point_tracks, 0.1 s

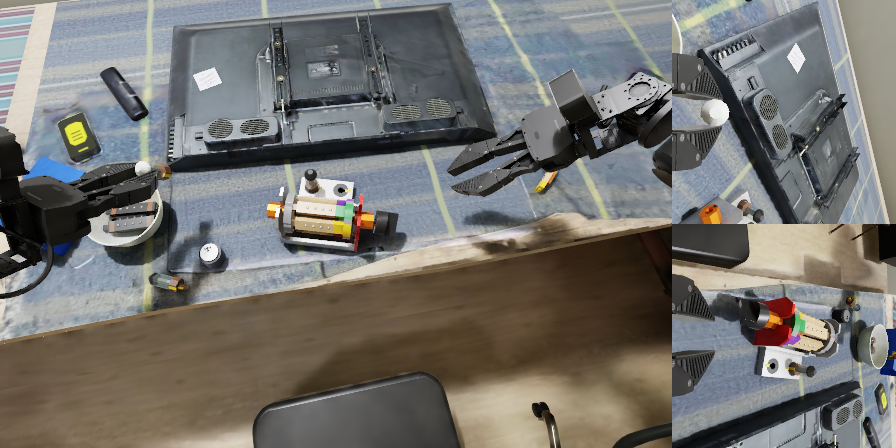R 212 -78 628, -72 32 62, -8 -92 38, 28. L -309 -78 586, 36 -41 84, 90 40 -20, 24. Camera 691, 0 -39 -92
0: (532.0, 147.1, 0.554)
1: (461.9, 191.0, 0.619)
2: (456.0, 166.7, 0.638)
10: (71.2, 202.7, 0.485)
11: (154.9, 180.9, 0.581)
12: (133.0, 170.6, 0.590)

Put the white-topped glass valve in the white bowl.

0: (531.9, 147.0, 0.554)
1: (461.9, 191.1, 0.619)
2: (455.9, 166.5, 0.638)
10: (25.5, 214.2, 0.491)
11: (111.6, 185.0, 0.584)
12: (102.3, 179.7, 0.588)
